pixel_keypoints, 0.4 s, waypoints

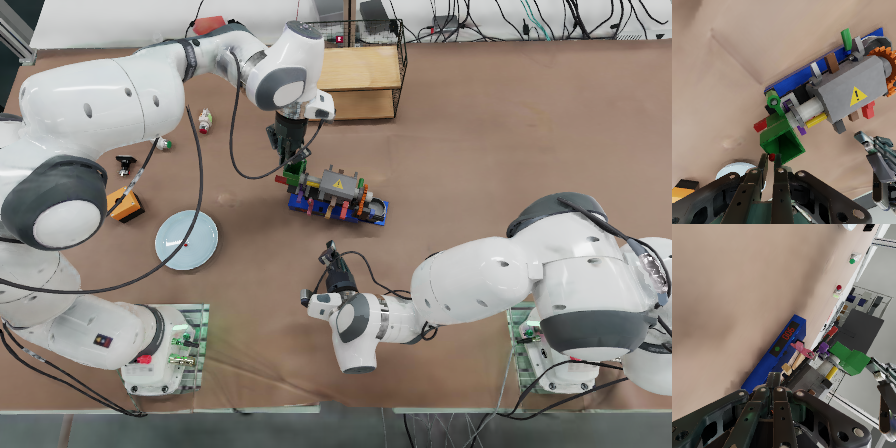R -13 59 1007, -20 -71 67, -53 -50 -68, 0. L -130 -156 945, -22 56 80, 76 61 -22, 8. Camera 1055, -2 -33 -94

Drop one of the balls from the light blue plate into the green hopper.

R504585500496533497494530503 L461357492458414494453408492
